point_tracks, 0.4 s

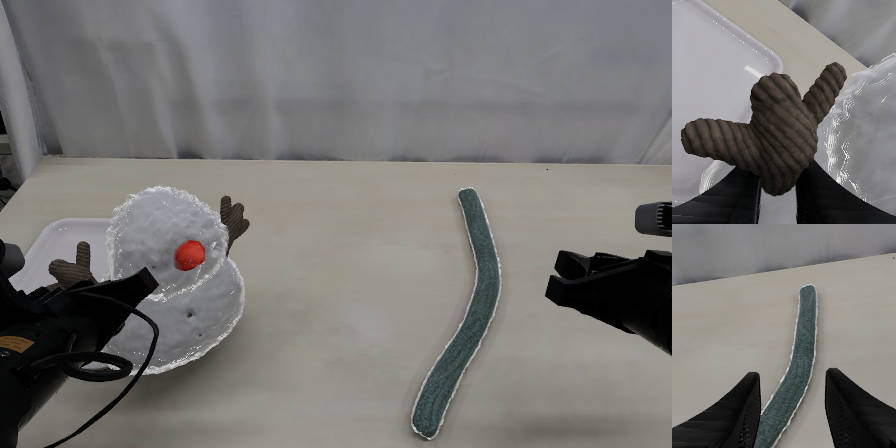R 252 41 462, -15 -28 95, 98 9 18, 33. L -232 74 453, -8 -20 98, 85 -52 -4, 16. Camera 498, 3 -75 -66
0: (691.9, 322.2, 0.348)
1: (562.8, 262.3, 0.457)
2: (609.5, 266.1, 0.467)
10: (32.2, 357.7, 0.336)
11: (116.3, 289.5, 0.453)
12: (86.3, 308.0, 0.454)

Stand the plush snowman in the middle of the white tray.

0: (696.6, 321.4, 0.348)
1: (567.9, 261.8, 0.458)
2: (615.5, 268.1, 0.467)
10: (11.3, 321.5, 0.352)
11: (64.9, 266.8, 0.465)
12: (49.7, 280.3, 0.464)
